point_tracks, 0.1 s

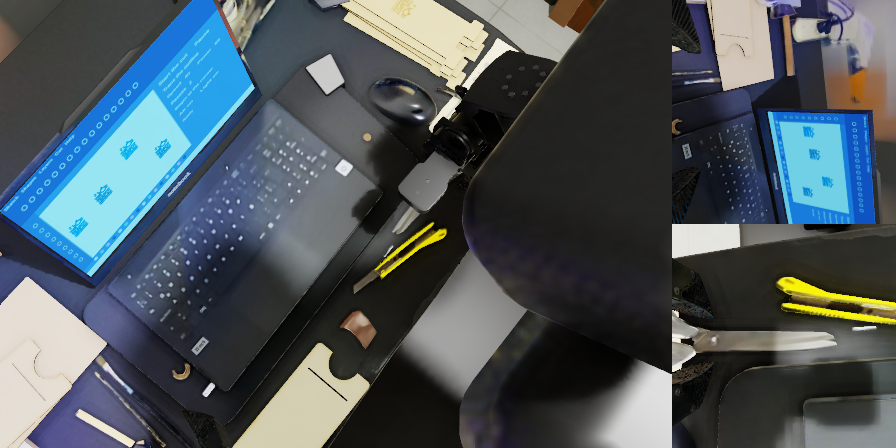R 173 -79 1030, 0 20 98, -74 -66 14, 42. L -218 229 773, -46 -54 70, 82 -57 9, 95. Camera 1007, 0 -20 -98
0: (464.4, 147.3, 0.912)
1: (465.8, 185.3, 1.025)
2: (434.4, 158.9, 1.034)
10: (175.0, 514.3, 0.688)
11: (186.6, 395.5, 0.778)
12: (101.8, 455.5, 0.768)

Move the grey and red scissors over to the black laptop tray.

0: (463.6, 148.3, 0.914)
1: (465.0, 186.2, 1.027)
2: (433.9, 160.0, 1.036)
